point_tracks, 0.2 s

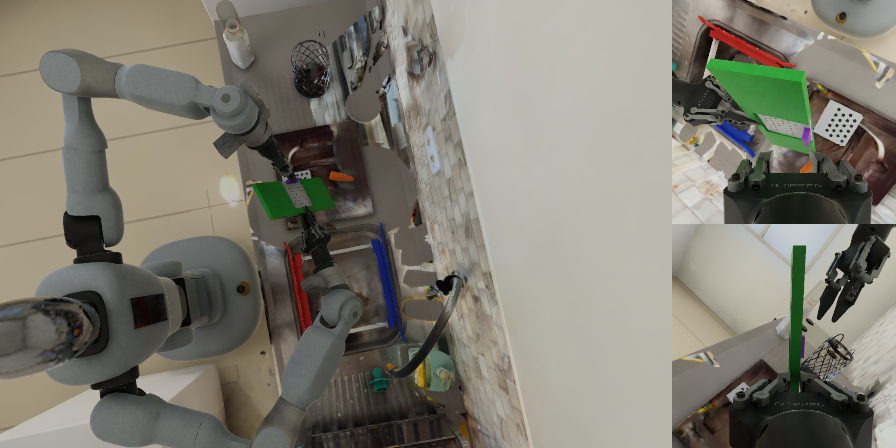R -86 -38 1253, -33 -86 38, 68 -50 -54, 12. L -123 -131 1195, 30 38 88, -56 -68 48, 45. Camera 1456, 1 -9 -100
0: (318.3, 248.7, 1.207)
1: (300.9, 213.1, 1.262)
2: (308.4, 207.1, 1.244)
10: (269.7, 150.3, 1.089)
11: (283.1, 166.3, 1.210)
12: (295.6, 181.8, 1.179)

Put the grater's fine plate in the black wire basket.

0: (321.8, 249.3, 1.209)
1: (303.2, 212.4, 1.253)
2: (308.5, 208.7, 1.244)
10: (267.8, 143.7, 1.084)
11: (283.7, 165.1, 1.202)
12: (298.1, 178.9, 1.158)
